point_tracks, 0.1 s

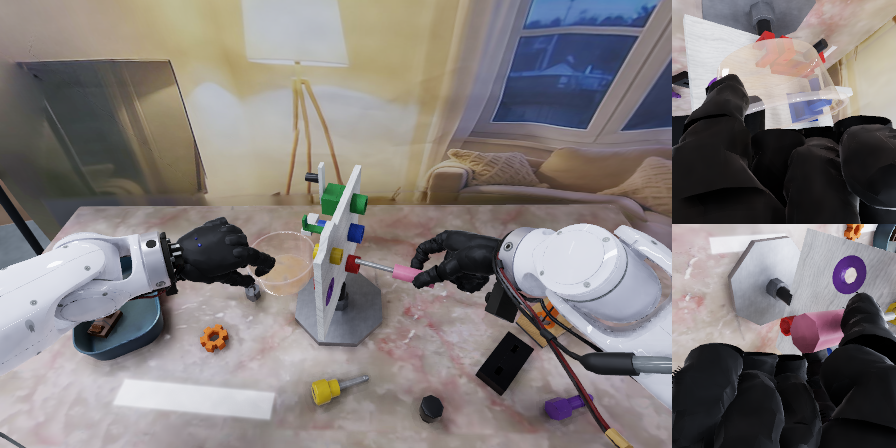R 125 76 562, -93 29 21, -19 11 -98, 17, tips -10 -134 178, -11 -167 180, -18 -134 104, -4 -136 98, 14 -135 95. L -125 92 603, 62 71 32, 61 -70 37, 0, tips 23 148 186, 17 160 175, 1 131 108, 14 131 99, 30 132 94. Camera 720, 0 -71 -71
0: (496.5, 251.9, 0.537)
1: (416.5, 270.6, 0.580)
2: (417.2, 276.4, 0.544)
3: (-0.010, -0.134, 0.178)
4: (-0.011, -0.167, 0.180)
5: (-0.018, -0.134, 0.104)
6: (-0.004, -0.136, 0.098)
7: (0.014, -0.135, 0.095)
10: (207.0, 228.2, 0.565)
11: (264.6, 275.0, 0.607)
12: (256.1, 284.3, 0.599)
13: (0.023, 0.148, 0.186)
14: (0.017, 0.160, 0.175)
15: (0.001, 0.131, 0.108)
16: (0.014, 0.131, 0.099)
17: (0.030, 0.132, 0.094)

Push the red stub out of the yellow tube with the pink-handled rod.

0: (494.0, 250.0, 0.539)
1: (414.7, 270.8, 0.572)
2: (415.2, 273.6, 0.553)
3: (-0.010, -0.135, 0.178)
10: (208.5, 228.1, 0.563)
11: (265.9, 275.2, 0.605)
12: (257.6, 284.3, 0.598)
13: (0.022, 0.148, 0.186)
